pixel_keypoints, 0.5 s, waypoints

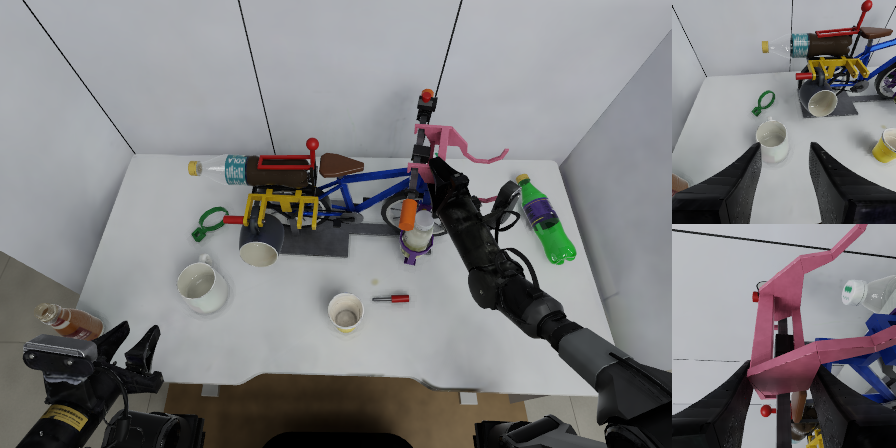R 176 -88 671, -28 -81 52, 14 50 85, 46. L -288 159 555, 14 -51 85, 99 11 -9, 40. Camera 850, -1 -49 -87

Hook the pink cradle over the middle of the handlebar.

R630513516601417520597443502 L246777500321666501286659500
